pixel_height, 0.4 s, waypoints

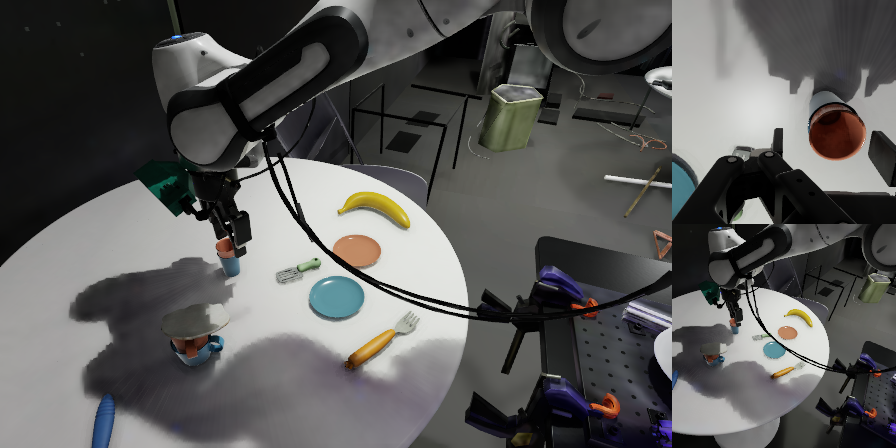R -192 460 545, 2 100 0, -66 2 75, 66. Camera 533, 0 60 80, 100 0 0

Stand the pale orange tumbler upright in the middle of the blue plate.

R227246067501500502500
